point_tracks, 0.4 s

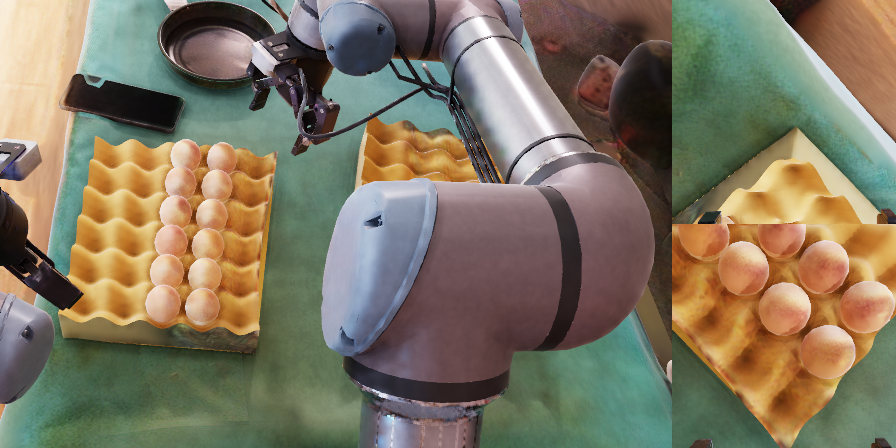R -83 -132 1070, -34 62 71, -65 -70 30, 88. L -322 58 854, 13 41 90, -75 -55 36, 87. Camera 909, 17 -59 -79
0: (303.5, 64.8, 0.985)
1: (301.0, 156.0, 1.054)
2: (253.4, 105.1, 1.086)
10: (-8.7, 232.9, 0.746)
11: (20.1, 248.2, 0.873)
12: (79.1, 303.6, 0.835)

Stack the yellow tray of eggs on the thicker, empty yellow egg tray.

0: (303.5, 64.8, 0.985)
1: (301.0, 156.0, 1.054)
2: (253.4, 105.2, 1.086)
10: (2.8, 243.9, 0.761)
11: (32.6, 258.3, 0.889)
12: (87.4, 315.1, 0.847)
